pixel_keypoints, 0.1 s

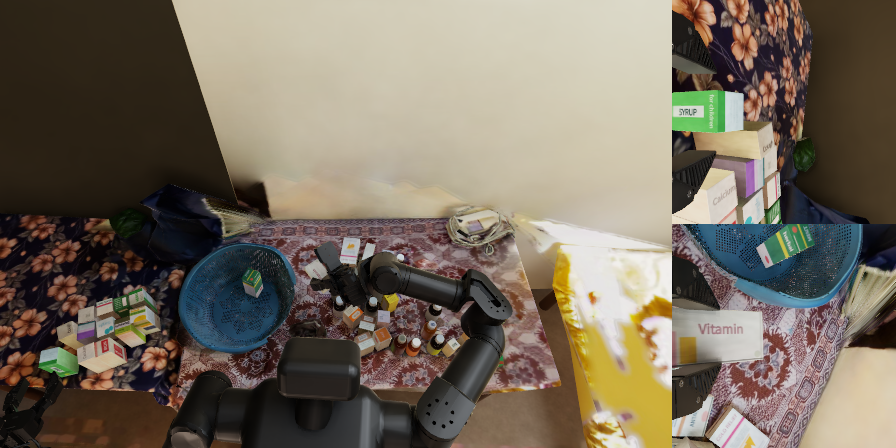R -42 167 1233, -37 6 93, 80 -49 35, 51. L -837 438 1106, -24 -53 82, 97 -20 15, 73. Camera 1305, 1 -57 -82

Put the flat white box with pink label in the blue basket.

R490587494472589499480580488 L190788500227722501188737499
